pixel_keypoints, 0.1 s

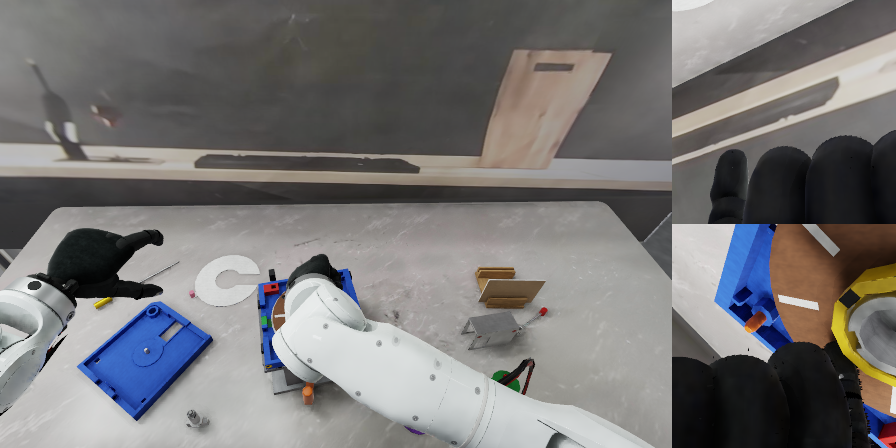R -33 156 681, -1 72 69, 7 69 -72, 55, tips -15 -114 191, 2 -183 200, 2 -129 114, 45 -151 89, 21 -128 75. L -325 75 618, 36 35 87, -16 -89 42, 69, tips -52 114 210, -45 193 197, -16 130 115, -2 131 104, 11 127 97. Camera 711, 1 -72 -70

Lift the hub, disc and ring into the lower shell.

R482563499483596506484656492t498501500i498497501 L242535500312528502308606498t500500500i500500500l500500500
